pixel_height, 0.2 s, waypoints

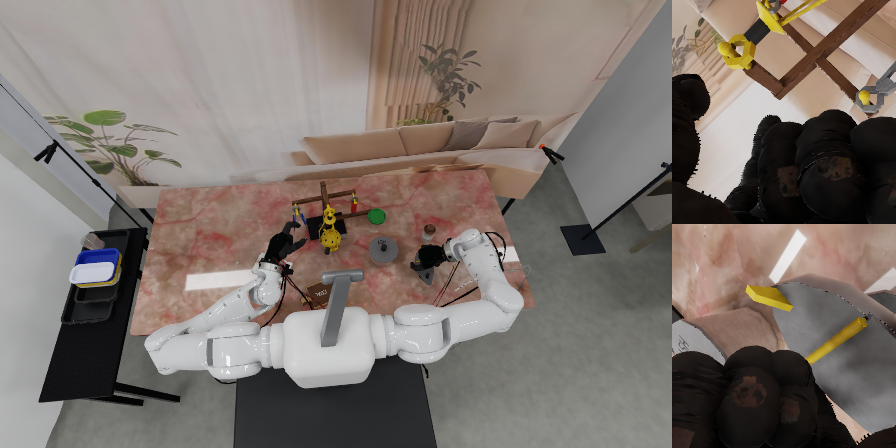R 332 1347 614, 3 98 17, 100 -4 6, 63, tips -8 -100 206, -4 -186 203, 8 -122 130, 21 -120 123, 32 -118 111. L -144 1119 614, 91 -5 42, -42 0 91, 48, tips -18 113 192, -15 175 195, -1 122 125, 9 123 120, 18 125 101. Camera 1426, -1 86 51, 100 2 0

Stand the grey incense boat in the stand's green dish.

R421257086500503501486t500500500i500500500m500500500 L301234307500500500502
